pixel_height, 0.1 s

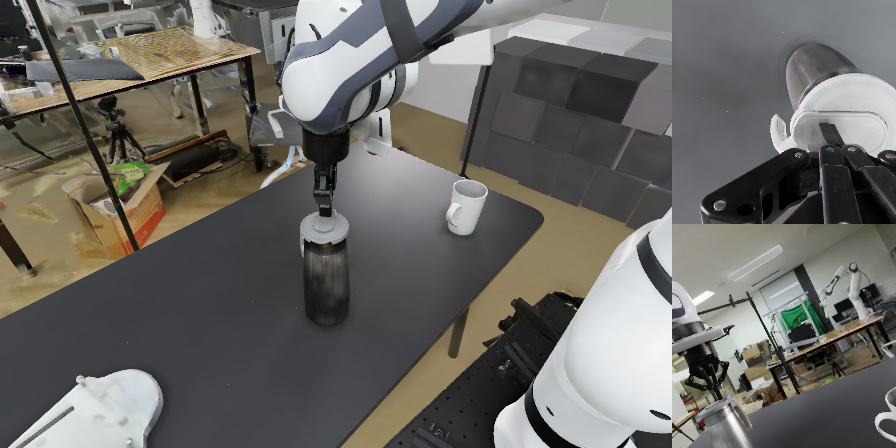R -18 434 573, -2 100 0, -9 -1 -100, 0. Camera 687, 0 63 77, 100 0 0

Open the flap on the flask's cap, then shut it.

R326204267501500498539
